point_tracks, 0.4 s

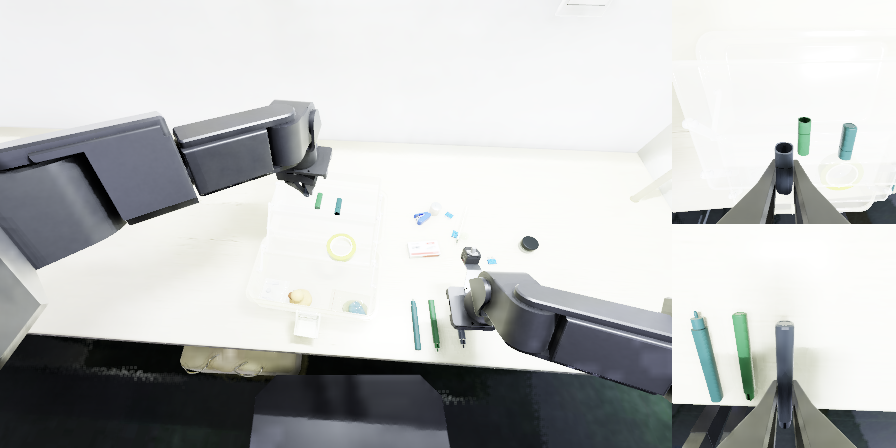R 242 181 576, 0 49 87, 100 3 -1, 11. L -57 -71 604, 5 52 86, 98 13 -13, 12. Base. Camera 645, -1 -52 -86
0: (489.4, 301.1, 0.472)
1: (453.5, 317.5, 0.577)
2: (469.6, 317.9, 0.576)
10: (298.4, 144.9, 0.502)
11: (315.4, 189.9, 0.602)
12: (299.9, 188.1, 0.606)
base: (0.000, 0.000, 0.000)

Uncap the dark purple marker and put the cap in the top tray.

0: (482.2, 308.4, 0.497)
1: (452.5, 323.1, 0.601)
2: (462.5, 323.4, 0.601)
10: (292.3, 153.7, 0.530)
11: (305.2, 194.4, 0.632)
12: (296.0, 193.3, 0.634)
